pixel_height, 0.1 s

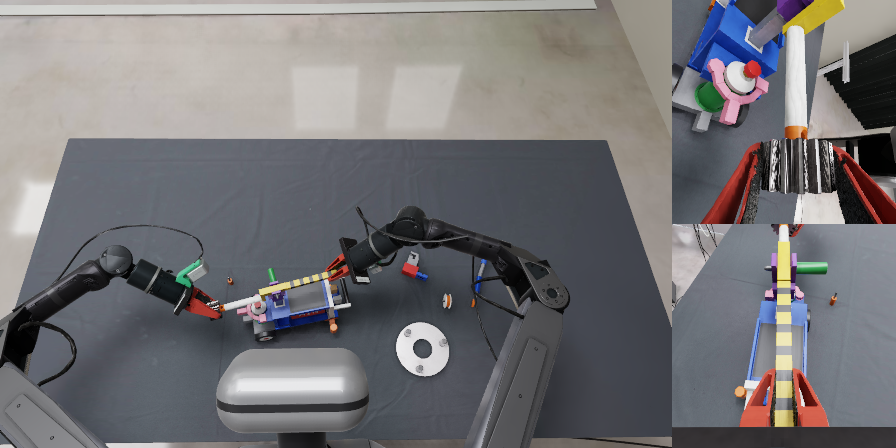R 4 979 362, -68 71 -19, -28 -1 96, 14. L -257 1011 284, 82 50 -29, 21 -73 -65, 42. Camera 1208, 2 89 45, 100 -2 0

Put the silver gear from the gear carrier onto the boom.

R330274229500500500486 L216310197500500500458
